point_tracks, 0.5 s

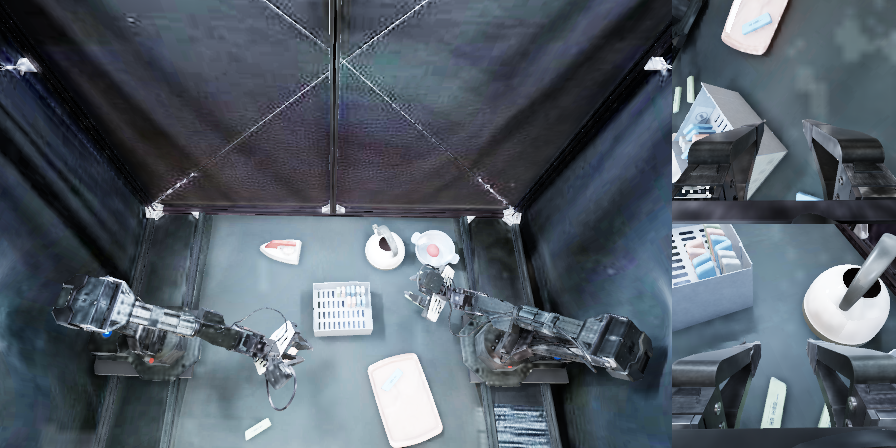R 212 176 1198, -68 -11 72, 43 -86 27, 37. L -81 339 1106, 70 37 61, -60 77 21, 33. Camera 1252, 1 -44 -90
0: (447.7, 295.9, 1.111)
1: (407.0, 294.9, 1.190)
2: (414.6, 277.0, 1.205)
10: (268.8, 344.3, 1.032)
11: (299.2, 360.3, 1.112)
12: (311.0, 346.1, 1.101)

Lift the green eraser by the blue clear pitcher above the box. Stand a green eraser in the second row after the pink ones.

0: (456.3, 290.2, 1.115)
1: (422.5, 289.0, 1.217)
2: (434.7, 274.3, 1.232)
10: (255.1, 365.9, 1.008)
11: (280.6, 378.6, 1.101)
12: (296.2, 371.9, 1.080)
